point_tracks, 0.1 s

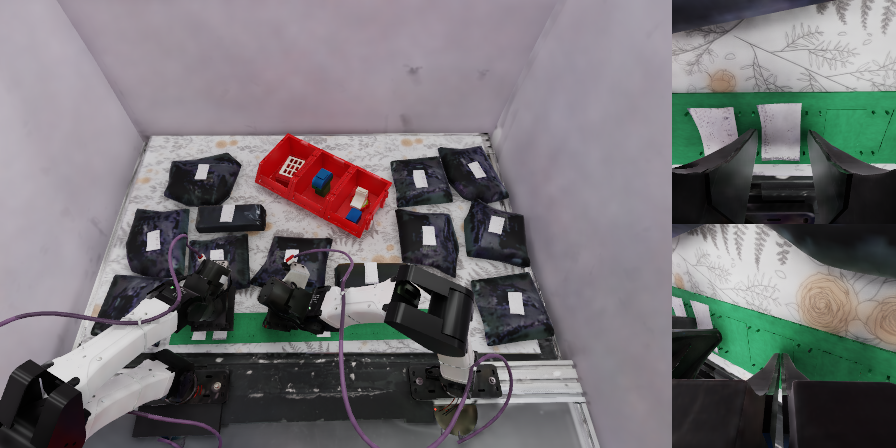R -167 235 904, -55 13 83, 82 28 50, 0. L -278 242 899, 0 25 97, 100 -2 1, 43. Camera 912, 0 -52 -85
0: (289.1, 325.7, 0.804)
1: (263.5, 320.1, 0.899)
2: (271.0, 321.4, 0.908)
10: (203.9, 324.3, 0.783)
11: (233.8, 323.7, 0.900)
12: (207.8, 324.3, 0.899)

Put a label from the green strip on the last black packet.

0: (289.2, 326.4, 0.807)
1: (264.5, 321.4, 0.903)
2: (272.1, 322.7, 0.913)
10: (203.1, 324.2, 0.782)
11: (229.6, 324.7, 0.897)
12: (210.0, 325.2, 0.897)
